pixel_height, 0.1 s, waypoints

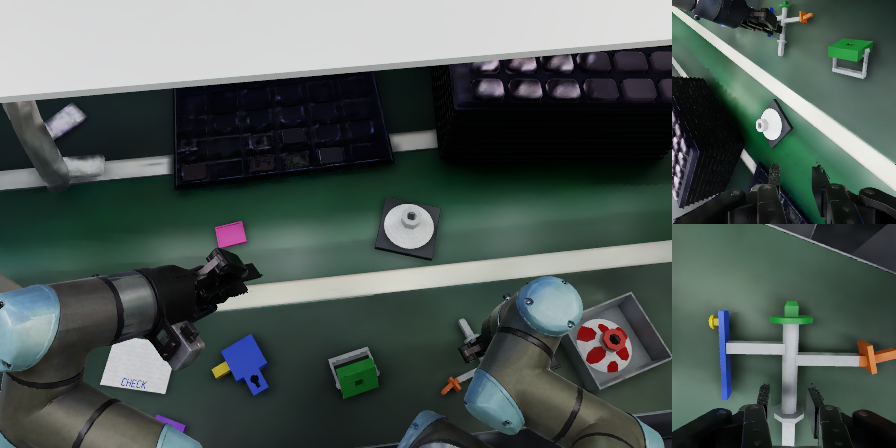R 262 976 228, -2 100 6, -91 0 -42, 32. L -129 729 264, 57 71 42, -57 71 -42, 29. Camera 1024, 0 90 43, 100 0 0

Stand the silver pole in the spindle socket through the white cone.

R482349038500500500501 L243280295500500500499
